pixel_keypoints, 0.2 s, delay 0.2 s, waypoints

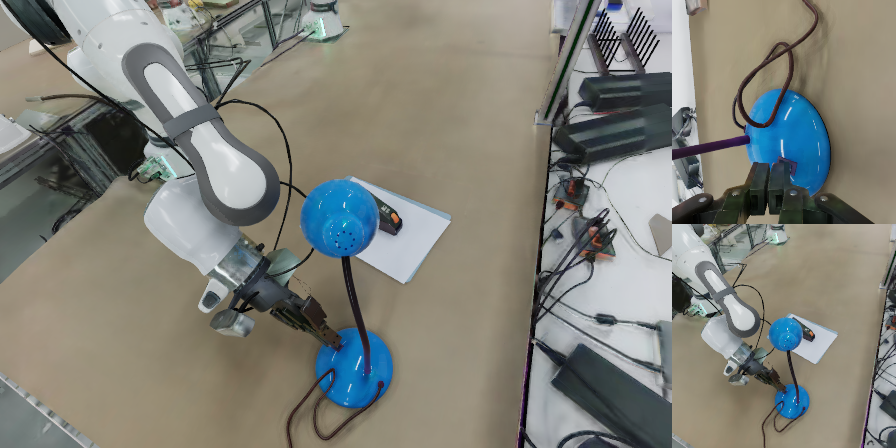R -13 201 601, 70 66 28, -55 25 79, 0. Camera 648, -12 -65 -75

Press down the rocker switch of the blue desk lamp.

R432589488489649483482650491
